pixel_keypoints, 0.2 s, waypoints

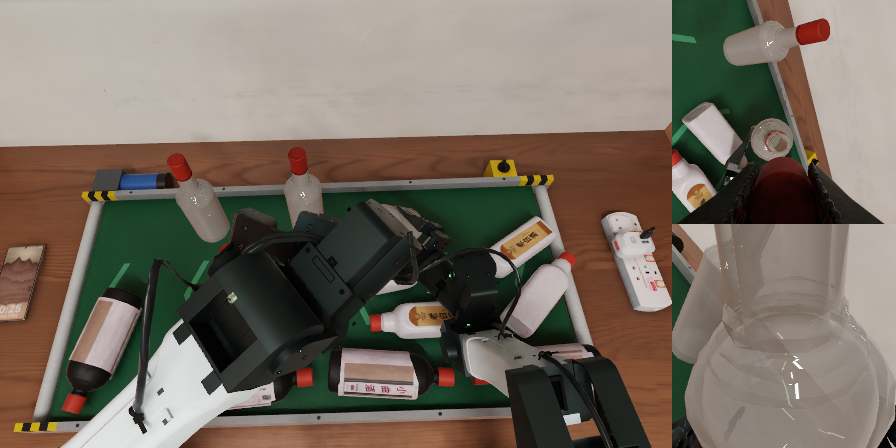R 90 3 753, -59 -64 49, 59 -76 -29, 66. L -18 18 532, 0 -31 95, 27 -91 -30, 28. Camera 843, -2 -48 -88

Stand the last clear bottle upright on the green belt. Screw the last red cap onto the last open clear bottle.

R600571467540507451556477461 L488579529492505530487527514
